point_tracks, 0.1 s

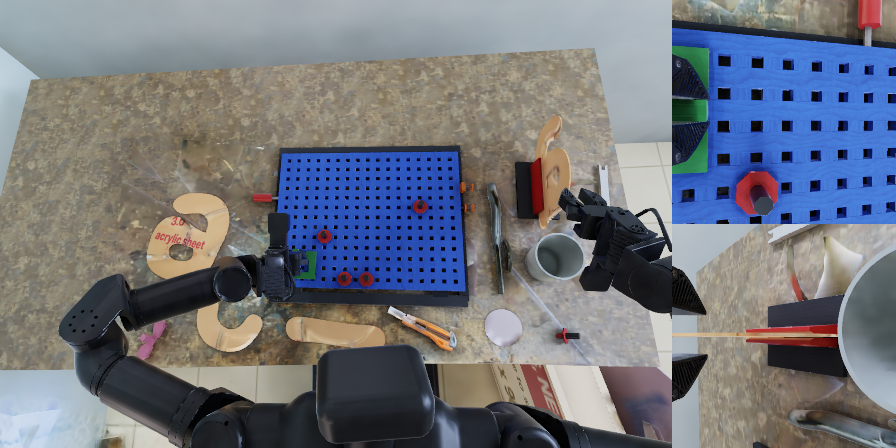R 546 -67 921, 12 -49 87, -99 -4 12, 30. L -111 85 1114, 10 -8 99, 99 1 -10, 16. Camera 1127, -9 -28 -95
0: (597.2, 219.8, 0.817)
1: (585.7, 195.3, 0.919)
2: (562.7, 194.5, 0.924)
10: (286.2, 262.3, 0.995)
11: (302.4, 254.8, 1.112)
12: (289.6, 254.6, 1.116)

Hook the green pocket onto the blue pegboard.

0: (597.0, 219.9, 0.818)
1: (585.5, 195.4, 0.919)
2: (562.6, 194.6, 0.925)
10: (286.5, 265.1, 0.997)
11: (299.9, 258.1, 1.115)
12: (292.9, 257.9, 1.117)
